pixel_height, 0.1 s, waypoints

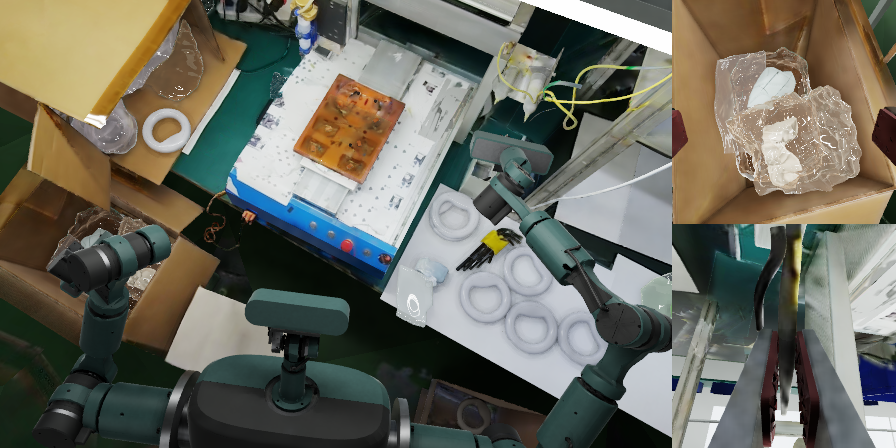R 379 972 479, 22 76 61, -96 5 28, 7. L -623 1169 265, -50 76 41, 63 -1 78, 86. Camera 1275, 0 96 28, 100 0 0

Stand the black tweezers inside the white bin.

R501146268500501501493 L090253106500500500499
